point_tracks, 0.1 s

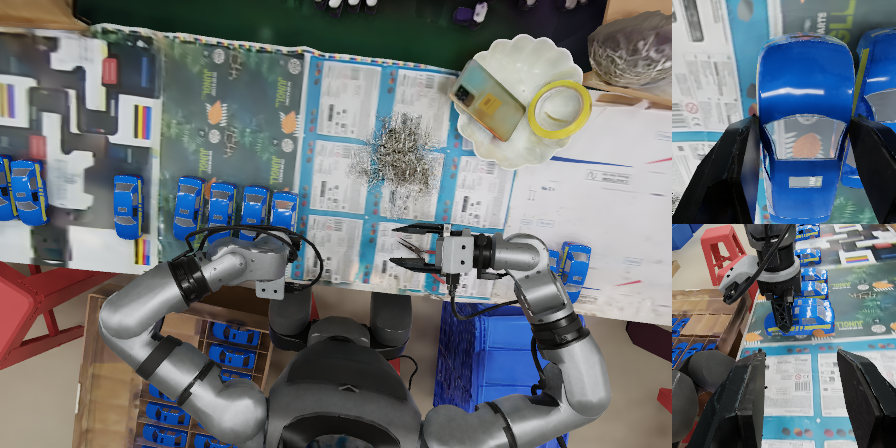R 94 33 623, -95 -6 31, 5 -100 -4, 39. L -102 24 765, 0 -17 99, -99 -12 -2, 48. Camera 804, 0 18 -98
0: (481.7, 251.9, 0.586)
1: (397.0, 265.0, 0.624)
2: (399.1, 226.1, 0.622)
10: (271.3, 252.0, 0.647)
11: (263.1, 234.9, 0.764)
12: (299.2, 239.2, 0.766)

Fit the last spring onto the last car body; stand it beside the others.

0: (481.6, 252.1, 0.586)
1: (396.8, 265.4, 0.625)
2: (399.1, 225.9, 0.622)
10: (272.9, 251.3, 0.656)
11: (275.6, 235.8, 0.774)
12: (288.1, 237.4, 0.775)
